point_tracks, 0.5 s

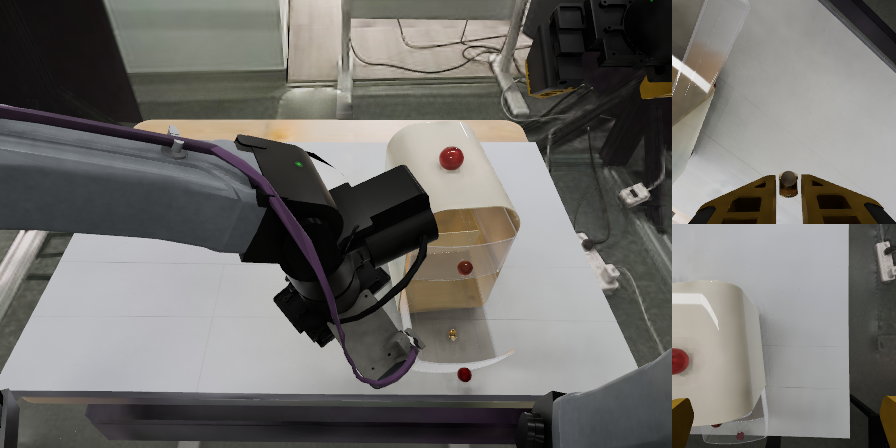R 248 -132 447, -2 23 97, 100 -1 2, 93. L 8 101 542, 15 44 89, -77 62 -18, 8. Camera 566, 0 -68 -74
0: (693.5, -3.2, 0.331)
1: (538.5, 84.9, 0.446)
2: (656.4, 85.0, 0.449)
10: (325.5, 276.9, 0.436)
11: (333.8, 320.7, 0.539)
12: (352.7, 304.6, 0.544)

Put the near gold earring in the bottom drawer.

0: (693.6, -3.3, 0.330)
1: (538.5, 84.8, 0.446)
2: (656.4, 84.9, 0.449)
10: (397.7, 288.6, 0.408)
11: (392.6, 313.1, 0.520)
12: (413.4, 306.5, 0.519)
